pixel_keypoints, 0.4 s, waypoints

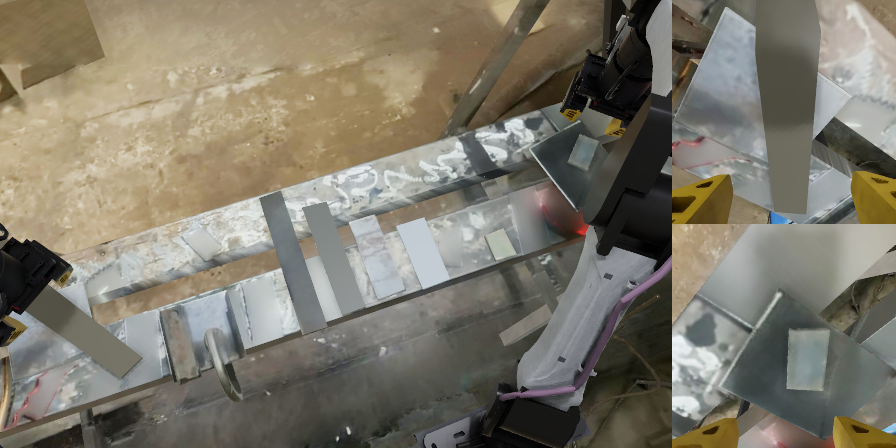R 364 -147 840, 0 36 93, 91 39 -15, 46. L -370 97 733, 1 39 92, 55 -77 32, 60. Camera 804, 0 -38 -92

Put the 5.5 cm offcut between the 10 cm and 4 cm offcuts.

R798282523739346518780371518 L151570500225580499181654501
